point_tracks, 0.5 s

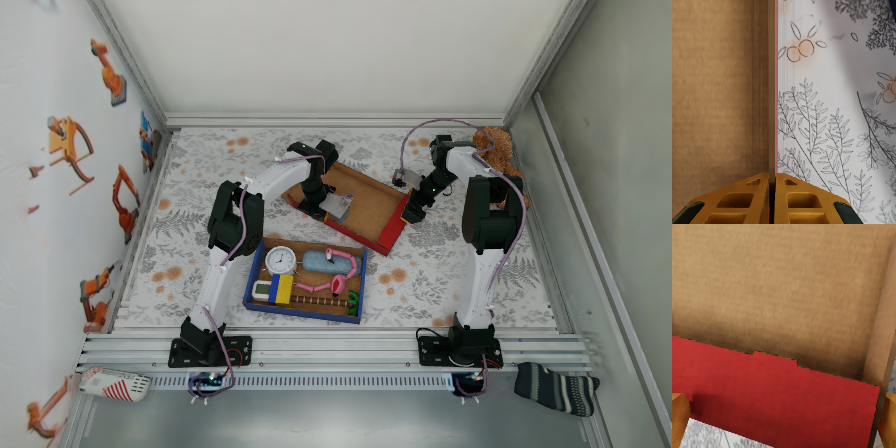R 210 -51 1069, -47 48 74, 33 -68 65, 93. L -34 -20 1060, 21 60 77, -52 74 -43, 2. Camera 946, 0 -50 -87
0: (435.4, 183.2, 0.981)
1: (403.9, 219.5, 1.033)
2: (411.6, 194.3, 1.106)
10: (313.4, 189.2, 0.967)
11: (322.1, 219.9, 1.055)
12: (326.2, 214.3, 1.065)

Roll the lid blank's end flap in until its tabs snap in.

0: (438.3, 189.3, 0.984)
1: (404.1, 221.0, 1.047)
2: (418.4, 197.8, 1.113)
10: (316.6, 189.7, 0.964)
11: (327.6, 218.7, 1.054)
12: (331.3, 213.5, 1.062)
